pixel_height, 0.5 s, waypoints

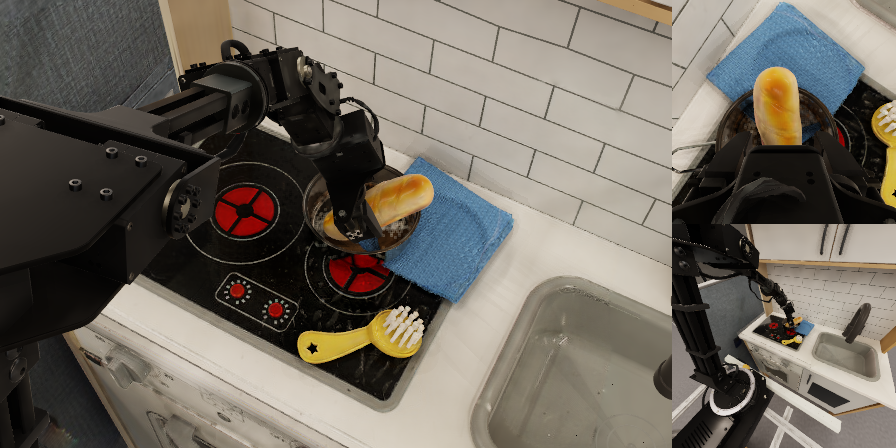R 21 552 397, 36 93 5, 9 2 -100, 49. Camera 598, 0 83 56, 100 0 0

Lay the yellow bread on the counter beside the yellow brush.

R369211036500502500501
